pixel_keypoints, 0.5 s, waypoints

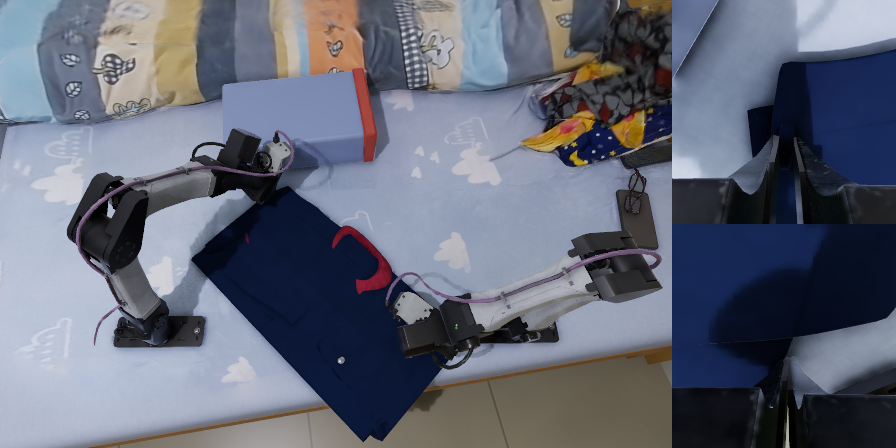R 242 265 943, -1 29 96, 55 -80 25, 0. L -166 -81 1089, 47 0 88, 66 66 -35, 10. Camera 983, -2 -44 -90

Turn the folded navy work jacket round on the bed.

R622694487605701487610689488 L418440506452453504447445501
